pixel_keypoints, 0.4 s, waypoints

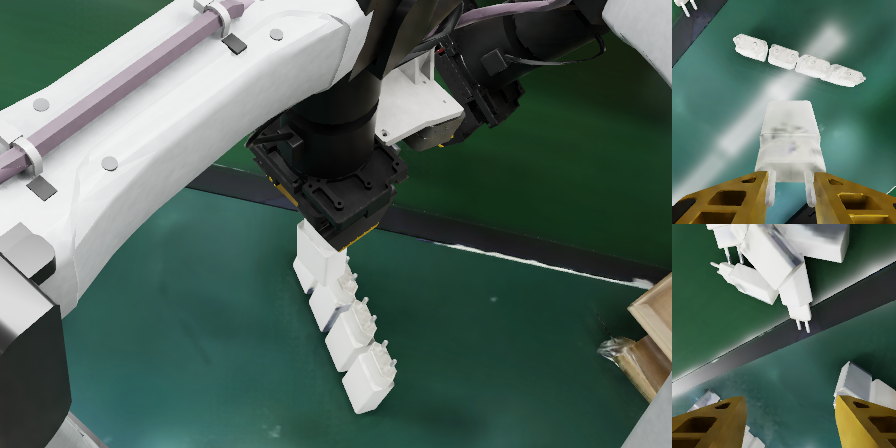R 68 -113 777, -62 28 73, 54 83 15, 44. L -9 -10 608, -4 48 87, 63 69 -35, 21. Camera 704, 27 -55 -79

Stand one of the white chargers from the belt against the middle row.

R658187513552259524609327527 L501459576471611558459578547
